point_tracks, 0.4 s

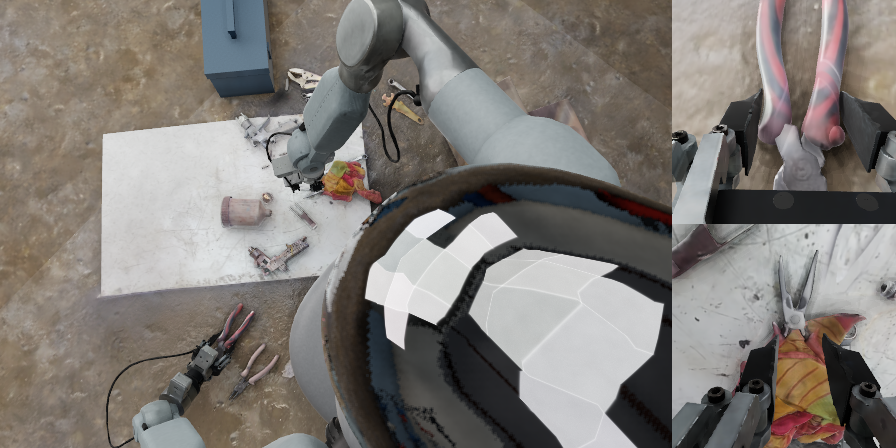R -63 -118 1184, 0 16 99, -25 -95 16, 28. L -320 336 1170, 34 -44 83, 86 51 -9, 49. Camera 1219, 0 -16 -99
0: (312.7, 173.1, 1.066)
1: (317.1, 192.2, 1.180)
2: (313.2, 177.3, 1.188)
10: (202.9, 367.4, 1.071)
11: (237.8, 343.6, 1.168)
12: (218.3, 331.2, 1.173)

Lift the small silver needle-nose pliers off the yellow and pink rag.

0: (312.9, 177.1, 1.095)
1: (317.1, 195.2, 1.210)
2: (313.5, 180.9, 1.217)
10: (202.9, 367.3, 1.071)
11: (240.0, 344.8, 1.167)
12: (216.1, 329.7, 1.174)
